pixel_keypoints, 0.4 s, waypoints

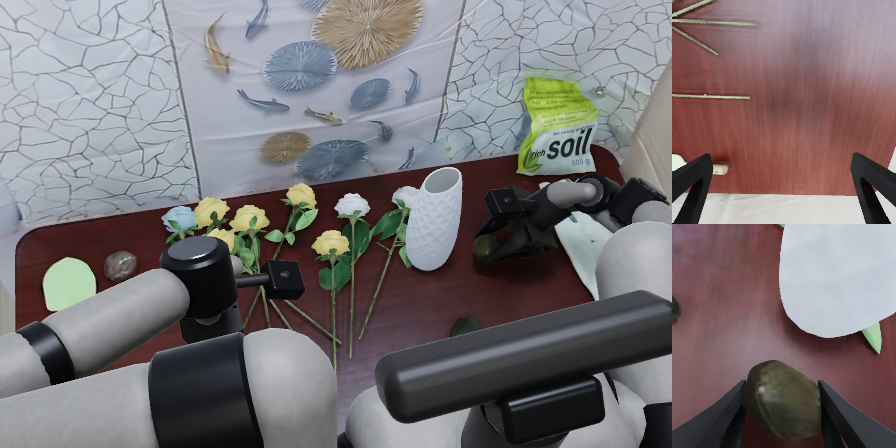R 234 35 1289, -68 52 51, -28 -83 48, 44. L -146 132 1008, -1 56 83, 26 80 -54, 89. Camera 1138, 0 -55 -83

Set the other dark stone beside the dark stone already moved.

R726551460684661448658617445 L370587500390719501374606499
